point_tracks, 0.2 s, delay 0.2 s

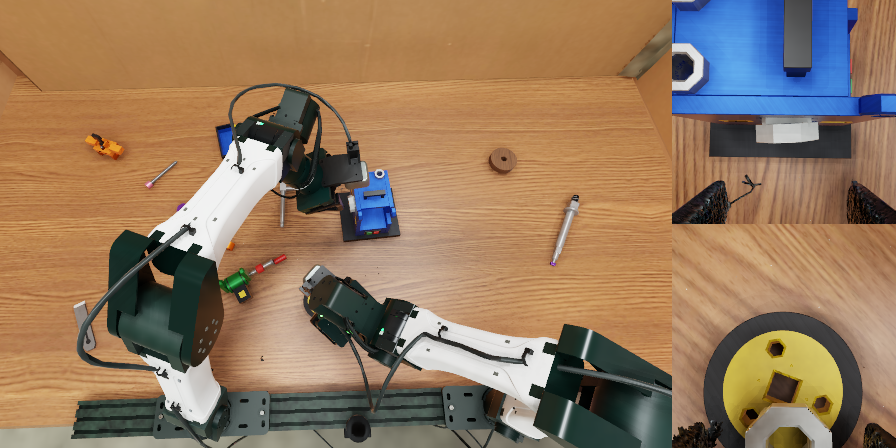R -13 155 735, -39 2 92, 64 -71 28, 52. L 0 -54 722, 50 26 83, 11 93 -36, 43. Camera 785, 1 -37 -93
0: (356.6, 317.1, 0.625)
1: (317.0, 318.8, 0.725)
2: (341.2, 289.9, 0.745)
10: (299.6, 172.1, 0.623)
11: (338.0, 210.9, 0.711)
12: (334.3, 180.9, 0.733)

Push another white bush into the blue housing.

0: (356.9, 317.0, 0.625)
1: (326.2, 308.0, 0.733)
2: (332.9, 300.0, 0.738)
10: (299.6, 172.1, 0.623)
11: (338.0, 211.1, 0.711)
12: (334.3, 180.7, 0.734)
